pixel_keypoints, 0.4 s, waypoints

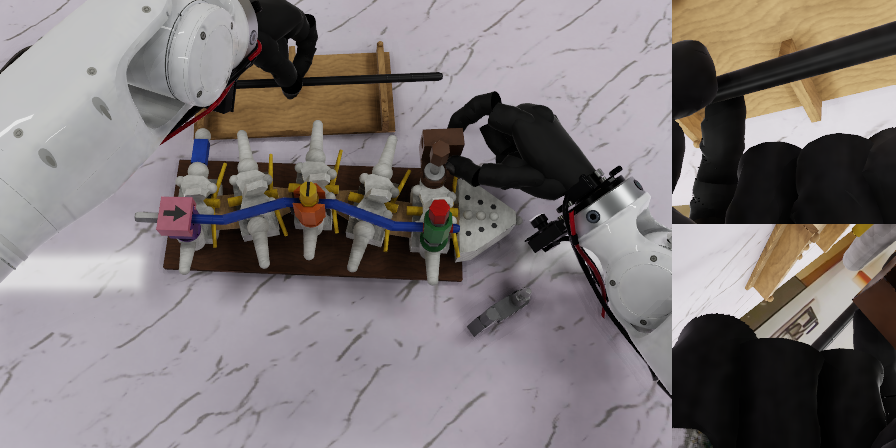R 127 -84 684, -99 3 16, -3 94 -33, 17, tips -11 -129 205, -5 -150 197, -24 -125 103, -9 -127 94, 10 -120 89. L -40 -160 717, 53 54 65, -3 -75 66, 7, tips 5 153 189, 5 157 181, -15 136 94, 0 135 82, 16 126 79. Camera 700, -2 -35 -93

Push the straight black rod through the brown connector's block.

R733376500616372496618396504t500500500i500500500 L349239445424353447422372453t500500500i500500500
